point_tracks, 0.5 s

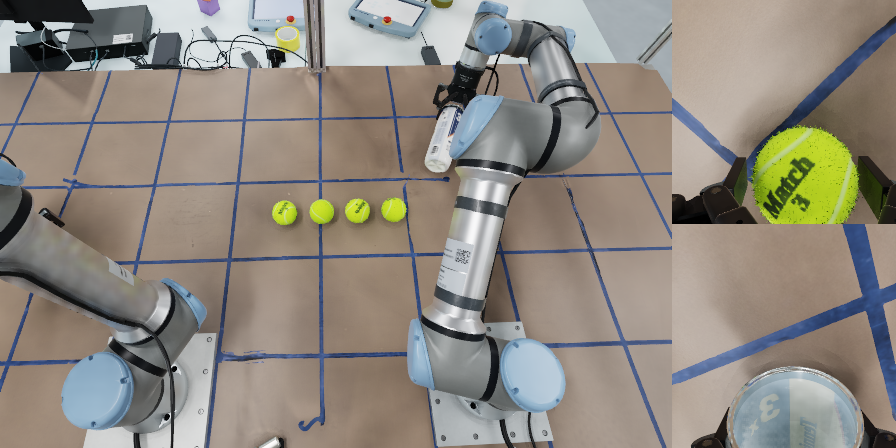R 357 -321 1118, -16 76 63, 93 34 -17, 74. L -741 57 922, -2 44 90, 68 -65 33, 75. Camera 888, 1 -44 -90
0: (464.8, 82.9, 1.042)
1: (435.2, 117.1, 1.126)
2: (464.7, 125.8, 1.110)
10: (11.9, 225.7, 0.814)
11: (66.1, 233.9, 0.938)
12: (31.0, 258.6, 0.906)

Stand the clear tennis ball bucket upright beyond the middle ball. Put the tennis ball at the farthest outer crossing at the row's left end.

0: (467.0, 77.8, 1.024)
1: (442.9, 114.8, 1.105)
2: (460.3, 119.9, 1.096)
10: (6.9, 222.6, 0.801)
11: (53.4, 238.1, 0.916)
12: (36.9, 249.7, 0.901)
